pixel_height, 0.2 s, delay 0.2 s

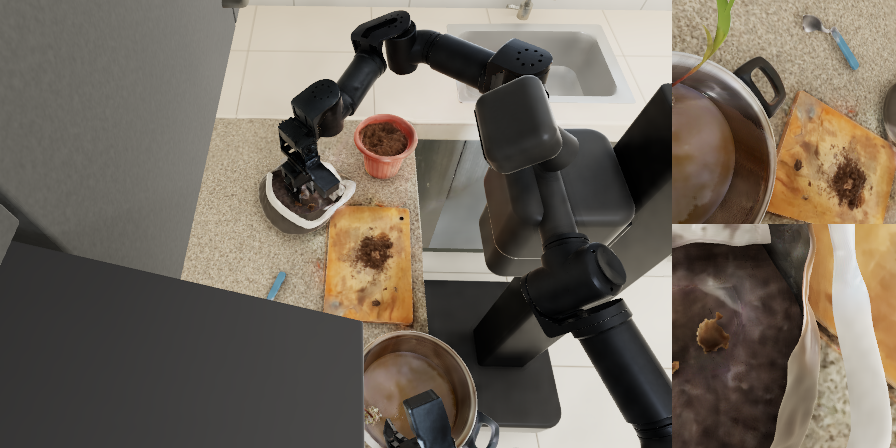R -85 991 711, 1 100 0, -78 0 -62, 35. L 113 809 116, -20 77 61, 94 -1 33, 41. Camera 1054, 0 85 53, 100 0 0

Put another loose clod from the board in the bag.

R320194124500496501501 L405425245500500500499
